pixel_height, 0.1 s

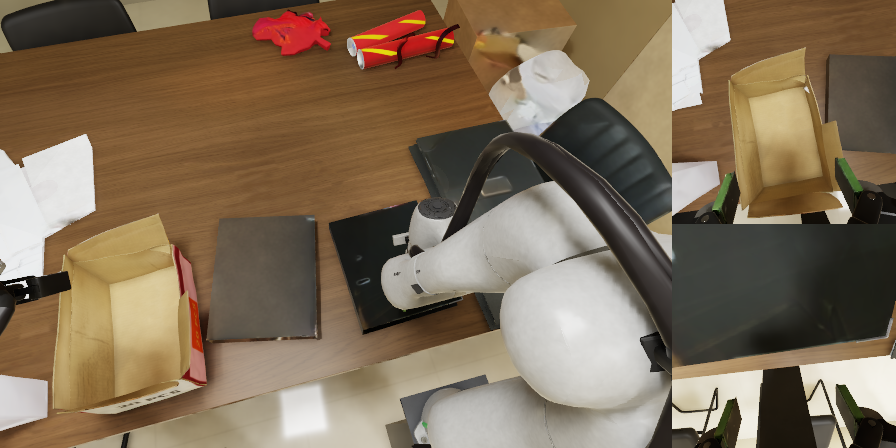R 207 935 274, 7 97 -23, 96 -1 28, 87. L -460 569 193, -13 87 47, 97 2 23, 88. Camera 1070, 0 88 47, 100 0 0

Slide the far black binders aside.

R420321101490500498500
